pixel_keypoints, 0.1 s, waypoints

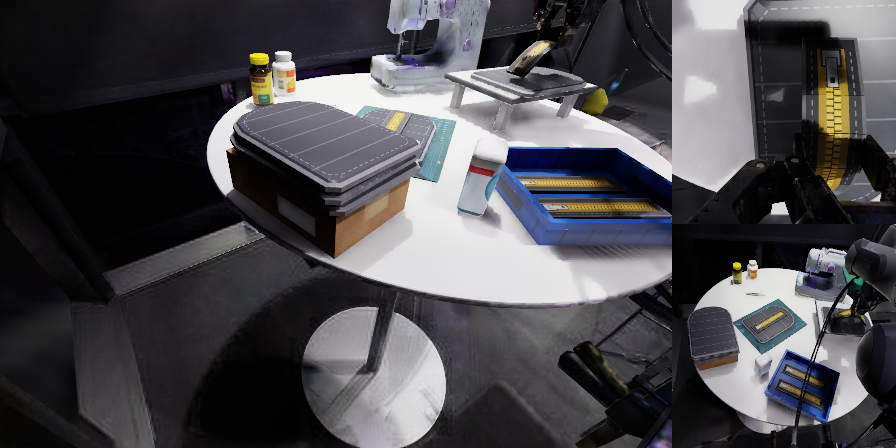R 437 -372 656, 0 76 65, -41 -59 69, 43. Camera 273, 4 -78 -63

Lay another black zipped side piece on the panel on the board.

R729153556708257569698253524
